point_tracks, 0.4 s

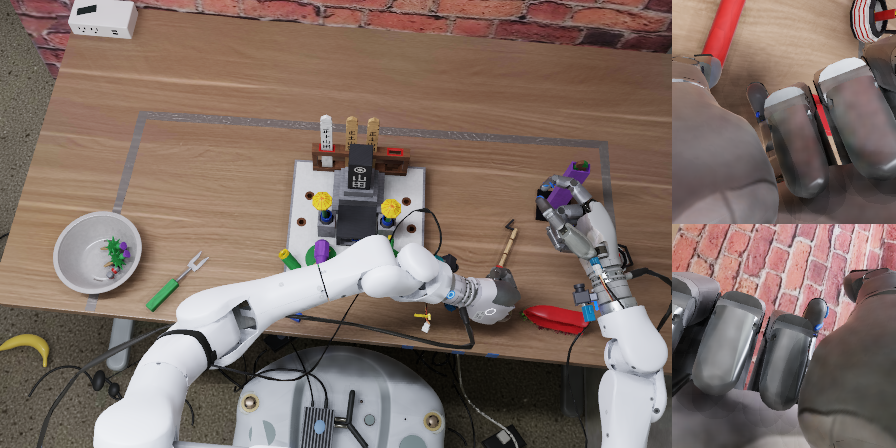R 335 -49 1141, -86 -51 -5, -37 67 -64, 21, tips -23 -148 238, -20 -175 237, -2 -142 143, 18 -144 136, 36 -150 126. L 301 133 1362, 32 -32 89, 89 41 -18, 25, tips -45 146 231, -44 177 230, -14 143 136, 7 145 130, 26 151 122. Camera 1352, 0 -38 -92
0: (604.8, 231.9, 1.146)
1: (544.9, 185.9, 1.154)
2: (540.3, 202.1, 1.127)
3: (-0.023, -0.148, 0.238)
4: (-0.020, -0.175, 0.237)
5: (-0.002, -0.142, 0.143)
6: (0.018, -0.144, 0.136)
7: (0.036, -0.150, 0.126)
10: (483.3, 319.9, 1.254)
11: (502.5, 297.8, 1.358)
12: (480.8, 287.8, 1.366)
13: (-0.045, 0.146, 0.231)
14: (-0.044, 0.177, 0.230)
15: (-0.014, 0.143, 0.136)
16: (0.007, 0.145, 0.130)
17: (0.026, 0.151, 0.122)

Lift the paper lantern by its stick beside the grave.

0: (604.8, 231.9, 1.146)
1: (545.0, 185.5, 1.154)
2: (540.3, 202.5, 1.127)
3: (-0.023, -0.149, 0.237)
10: (482.5, 314.9, 1.284)
11: (501.7, 293.8, 1.387)
12: (479.4, 283.7, 1.395)
17: (0.026, 0.152, 0.122)
